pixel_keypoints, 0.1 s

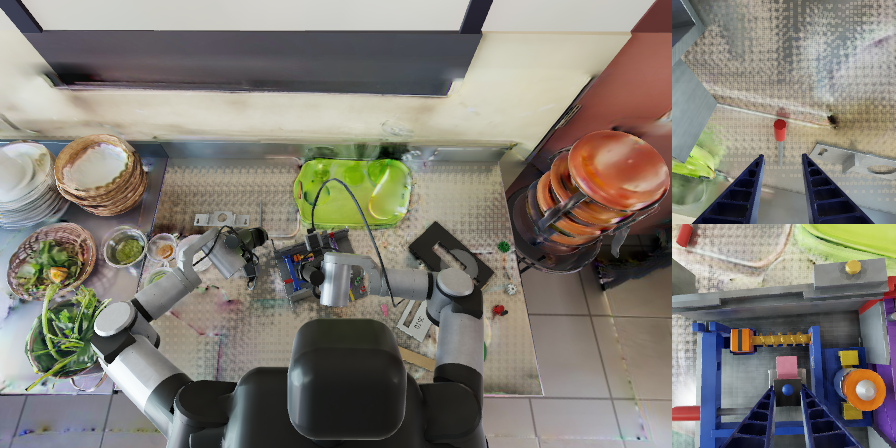R -65 126 1168, -26 -6 96, 94 -26 24, 22. L -255 29 1215, 10 -10 99, -98 18 11, 33. Camera 1171, 2 -41 -91

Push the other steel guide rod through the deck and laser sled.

R488572500473563501484560499 L408520506412516506430511505
